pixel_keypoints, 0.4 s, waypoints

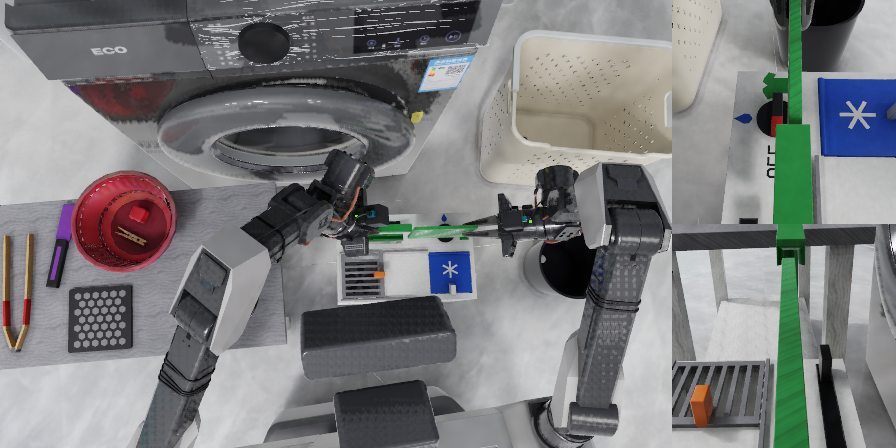R 260 12 1010, -86 11 50, -2 -98 17, 5. L 68 5 942, 51 12 85, 3 99 -16, 9. Camera 1400, 0 -17 -99

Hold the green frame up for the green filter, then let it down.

R683498498620517499619502498 L504492495536513497535496496
